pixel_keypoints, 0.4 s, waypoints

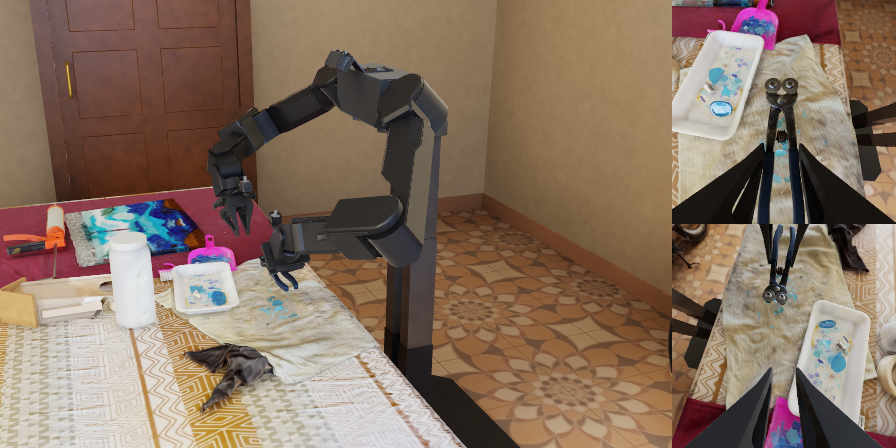R -242 19 1880, 27 94 -22, -85 13 -50, 26. L -137 109 1737, -26 50 82, 91 -14 38, 38. Base. Camera 805, 0 -94 -34

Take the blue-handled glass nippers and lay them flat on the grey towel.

R377447507396510520378516516 L455547470446583466438585474 B500500500
